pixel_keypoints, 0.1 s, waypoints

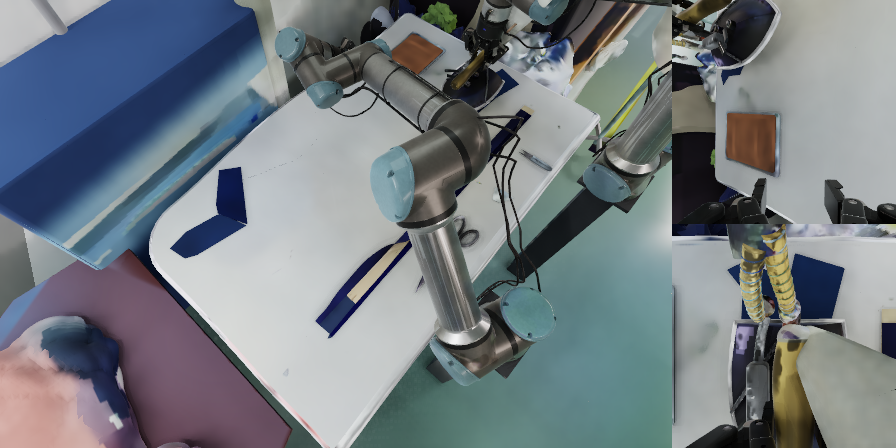R 432 -487 1256, 5 43 90, 73 60 -32, 35. L 44 -455 1213, 49 -13 86, -47 79 39, 51. Camera 1107, -4 -43 -90

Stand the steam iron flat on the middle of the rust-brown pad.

R634193524623242517628246527 L494257500510284498520254501
